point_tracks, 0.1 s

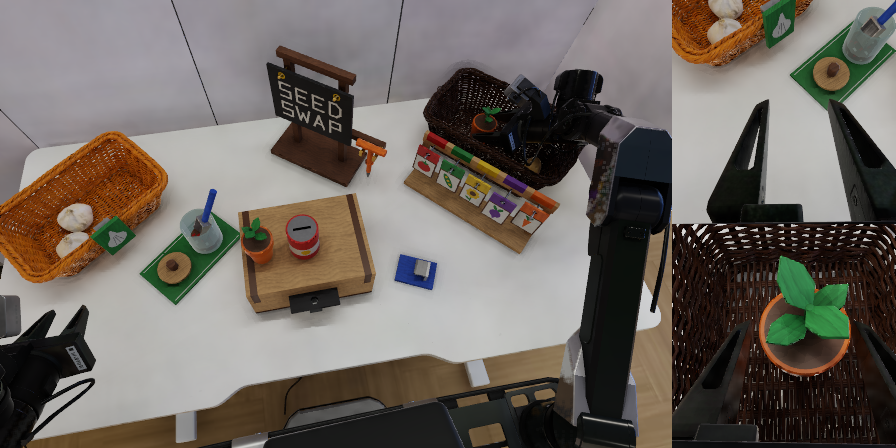R 318 -206 892, -64 -19 75, 63 -68 36, 66. L -354 122 549, -14 -49 86, 98 -16 7, 39. Camera 757, 0 -46 -89
0: (543.2, 128.0, 0.802)
1: (475.9, 138.9, 0.876)
2: (496.4, 114.7, 0.907)
10: (18.0, 394.6, 0.446)
11: (88.0, 313.4, 0.551)
12: (41.1, 321.4, 0.547)

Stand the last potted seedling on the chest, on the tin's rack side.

0: (543.2, 127.9, 0.802)
1: (475.8, 139.0, 0.876)
2: (496.4, 114.5, 0.907)
10: (18.1, 394.4, 0.446)
11: (88.2, 313.4, 0.552)
12: (41.0, 321.4, 0.547)
